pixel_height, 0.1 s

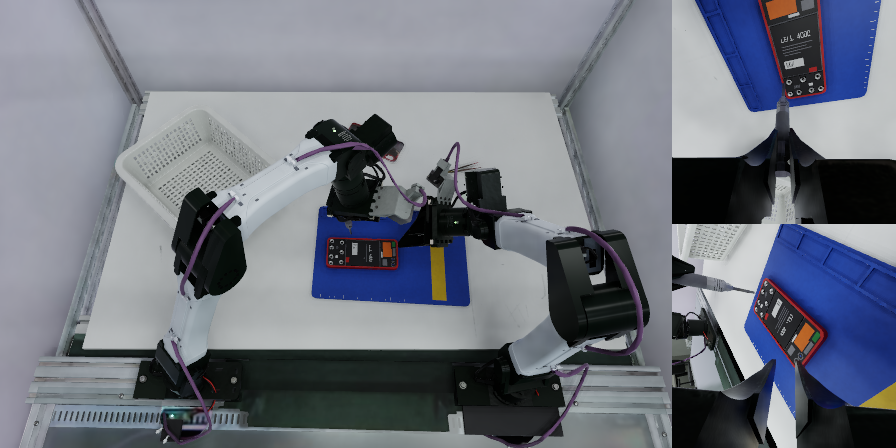R 144 876 439, -79 54 28, 61 70 37, 24. L 16 808 460, 23 97 0, -26 6 -96, 14. Camera 946, -1 88 48, 100 1 0

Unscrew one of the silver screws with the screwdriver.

R398242060495501499499 L340219123501507514486
